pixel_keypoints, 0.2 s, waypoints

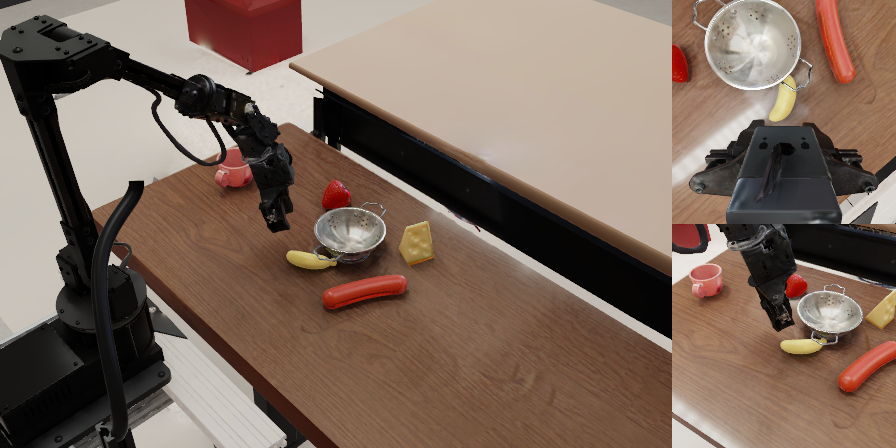R -73 -12 992, 28 77 57, 2 59 -81, 32. Camera 699, 0 -78 -63

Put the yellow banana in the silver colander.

R416392521454491510442523516
